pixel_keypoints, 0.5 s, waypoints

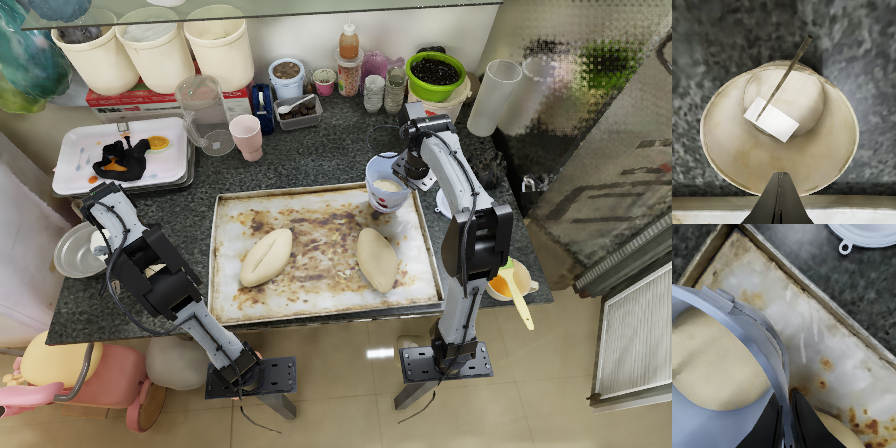R 192 -98 980, 7 33 94, 74 62 -27, 6. L -435 91 963, 5 55 83, -7 -83 55, 0. Camera 964, -1 -51 -86

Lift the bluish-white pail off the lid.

R580423532571452528577458530 L270526435302544457285579435
